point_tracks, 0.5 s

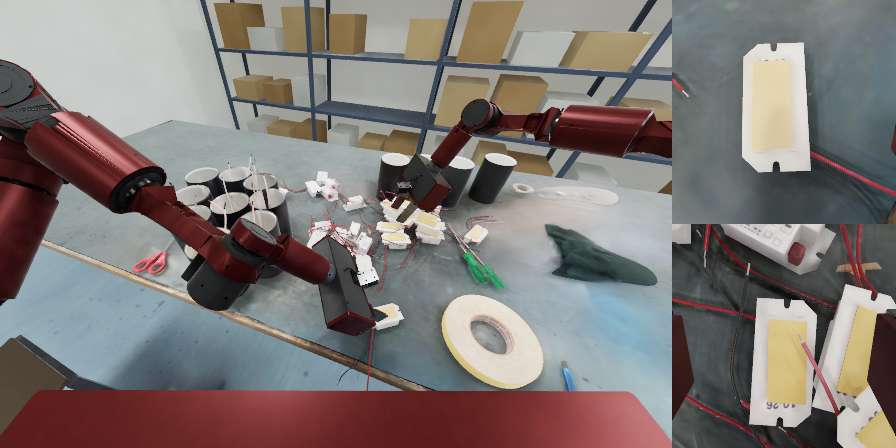R 182 -36 659, -42 69 59, -5 -66 75, 56. L 75 153 467, 62 48 62, 22 66 -72, 69. Base. Head 0 42. Camera 548, 1 -74 -67
0: (426.1, 177.7, 0.588)
1: (402.6, 220.1, 0.630)
2: (395.9, 203.7, 0.687)
10: (336.5, 279.8, 0.392)
11: (380.5, 319.8, 0.435)
12: (365.9, 280.8, 0.499)
base: (0.000, 0.000, 0.000)
head: (0.000, 0.733)

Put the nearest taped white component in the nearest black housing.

0: (418.1, 189.0, 0.609)
1: (395.2, 228.8, 0.653)
2: (390.0, 212.1, 0.709)
10: (338.4, 294.3, 0.432)
11: (378.7, 328.8, 0.476)
12: (364.9, 292.6, 0.539)
head: (0.000, 0.731)
